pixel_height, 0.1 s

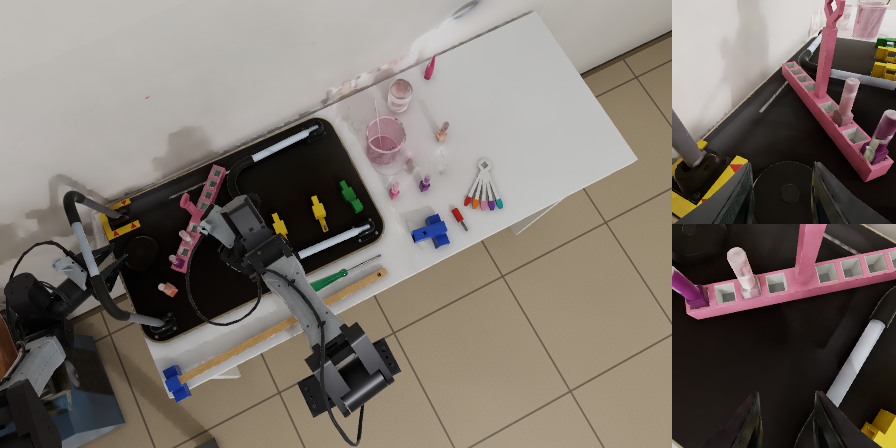R -213 1132 270, -49 83 28, 49 0 87, 32. L -458 1150 245, 59 26 76, 79 0 -62, 36. Camera 1249, 0 97 26, 100 0 0

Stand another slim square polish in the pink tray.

R252237120499506501499 L115254099500500500501
